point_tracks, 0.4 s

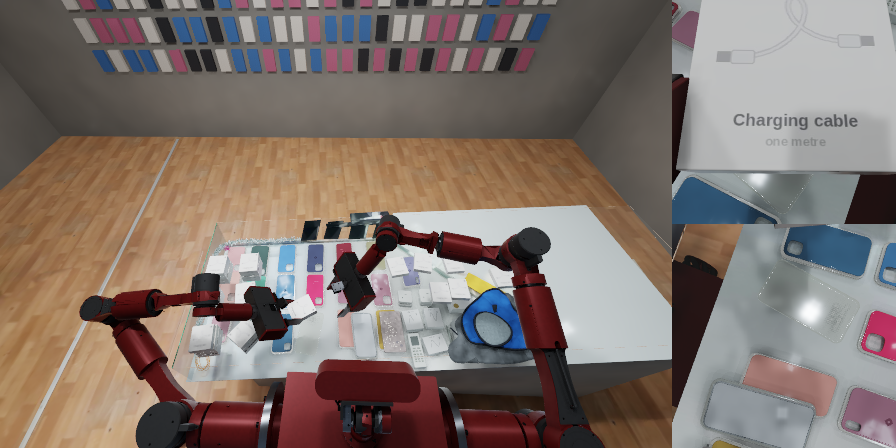R 2 243 930, -46 69 56, -34 -72 61, 92. L -136 281 935, 66 21 72, 47 63 -62, 67. Camera 1017, -2 -65 -76
0: (355.3, 278.2, 0.862)
1: (342.7, 316.3, 0.896)
2: (330.8, 285.3, 0.964)
10: (261.7, 312.0, 0.849)
11: (298.7, 323.2, 0.908)
12: (288.4, 301.1, 0.962)

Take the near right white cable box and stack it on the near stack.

0: (355.2, 278.2, 0.863)
1: (342.7, 316.2, 0.896)
2: (330.8, 285.4, 0.964)
10: (221.1, 331.8, 0.832)
11: (260.2, 331.0, 0.914)
12: (248.0, 316.4, 0.949)
